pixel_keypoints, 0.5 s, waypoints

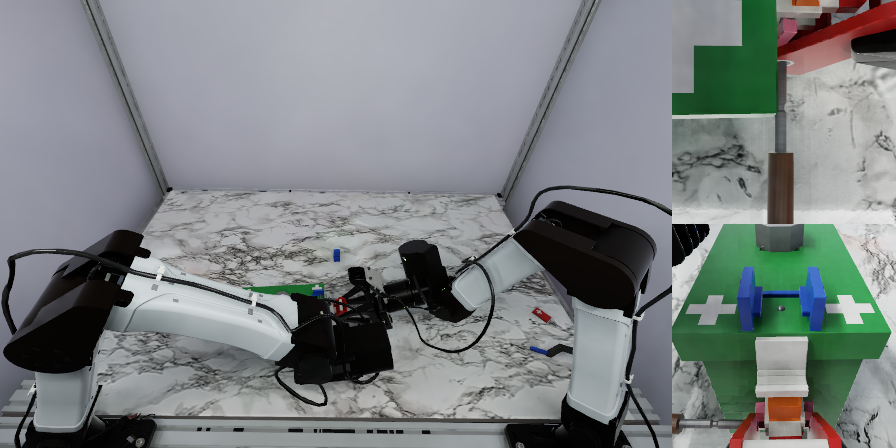R 17 178 683, -95 27 17, -5 -65 76, 37. L -14 256 617, 5 37 93, 100 -9 -2, 9. Camera 643, 1 -76 -65

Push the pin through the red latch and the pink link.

R563608505508637522507625481 L490701512500698511489700510
